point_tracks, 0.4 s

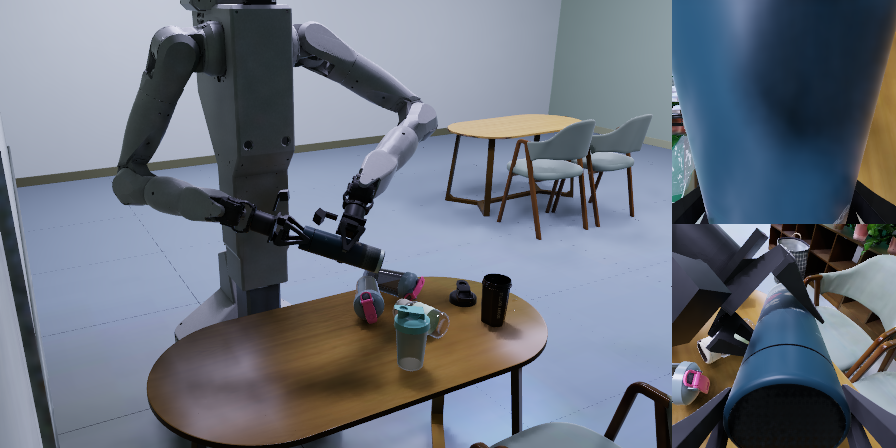R -80 36 1643, 95 32 4, -3 19 -98, 65. L 20 77 1640, -23 79 -56, -20 52 83, 66. Base. Head 0 64. Camera 932, 0 -94 -34
0: (262.2, 223.1, 1.638)
1: (306.7, 234.3, 1.684)
2: (304.3, 241.1, 1.601)
10: (353.4, 217.1, 1.708)
11: (340.1, 260.8, 1.676)
12: (347.0, 245.0, 1.605)
base: (0.000, 0.000, 0.000)
head: (0.000, 1.125)

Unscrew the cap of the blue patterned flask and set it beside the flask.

0: (262.2, 223.2, 1.639)
1: (304.8, 240.0, 1.663)
2: (306.6, 233.9, 1.622)
10: (353.5, 216.6, 1.707)
11: (341.7, 256.6, 1.658)
12: (345.4, 248.3, 1.621)
